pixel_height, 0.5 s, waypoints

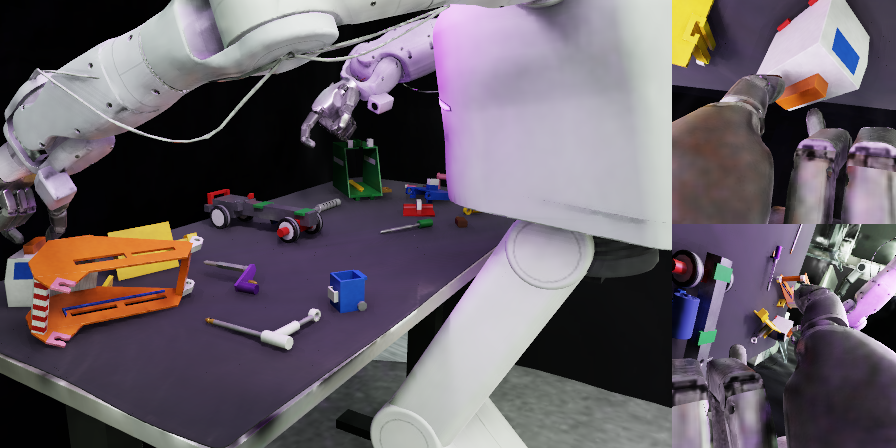R -12 155 1254, 2 54 -84, 76 -56 -34, 64, tips -47 -58 203, -44 -132 202, -18 -75 99, 1 -78 91, 19 -87 80. L -427 248 842, -1 97 26, -100 0 -4, 32, tips -44 76 197, -43 115 198, -17 75 101, 3 76 93, 21 82 84. Camera 338, 0 26 97, 100 0 0

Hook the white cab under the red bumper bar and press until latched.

R330136182500500500503t500500500i500501500 L035244080500500500502t500500500i500500500
